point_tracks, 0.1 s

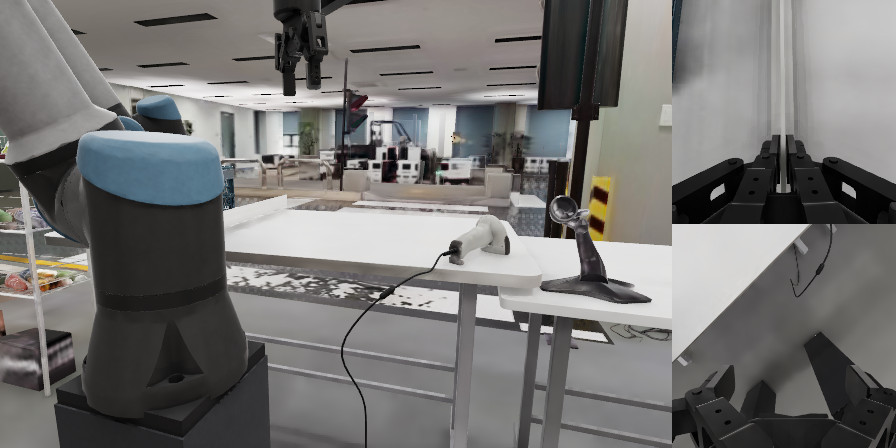R -57 -220 653, 3 98 20, 51 16 -85, 85. L -331 -5 979, 11 81 57, 96 6 -28, 4. Camera 225, 0 -98 -19
0: (297.0, 9.0, 0.629)
1: (287.8, 92.9, 0.697)
2: (315.8, 84.5, 0.608)
10: (184.4, 179.0, 0.910)
11: (204.9, 222.4, 0.975)
12: (196.3, 221.8, 0.982)

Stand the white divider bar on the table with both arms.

0: (297.0, 9.1, 0.629)
1: (287.8, 93.0, 0.697)
2: (315.8, 84.6, 0.608)
10: (185.0, 178.1, 0.911)
11: (204.8, 221.4, 0.977)
12: (197.7, 220.9, 0.982)
